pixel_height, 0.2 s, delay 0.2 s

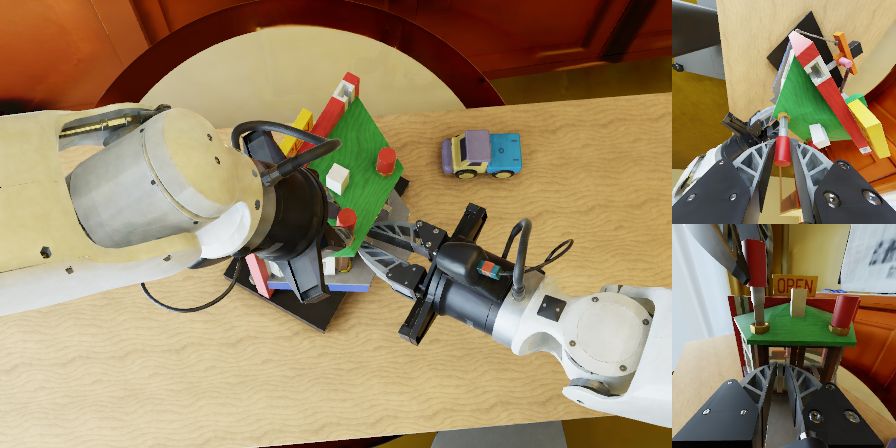R 32 849 242, -85 25 47, 49 0 87, 9. L 6 745 229, 48 86 18, -35 0 94, 16. Camera 1064, 0 96 29, 100 0 0

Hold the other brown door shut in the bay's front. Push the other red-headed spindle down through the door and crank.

R368240216500500500499 L341230300500500501484
